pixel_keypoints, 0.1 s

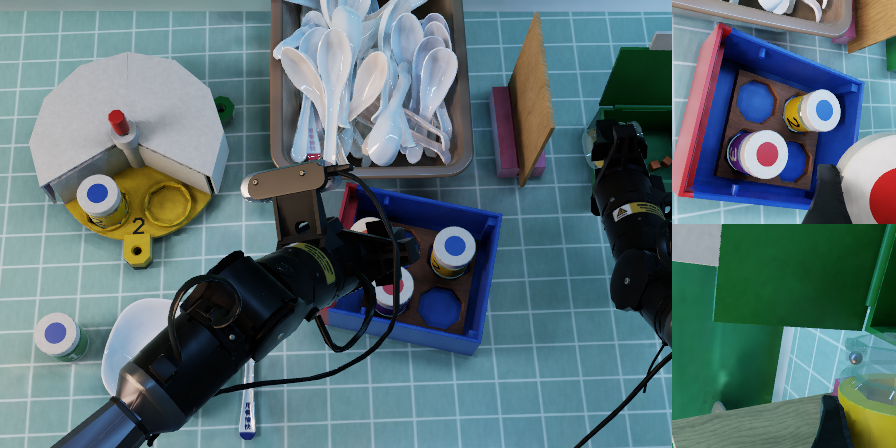R 302 -85 1005, 3 -65 76, 15 75 64, 44. L 31 17 838, 44 -19 88, 87 -14 -46, 46. Camera 1034, 0 -33 -94

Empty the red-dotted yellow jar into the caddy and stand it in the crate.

R785544468752409476759426448 L474574500544526513523530488
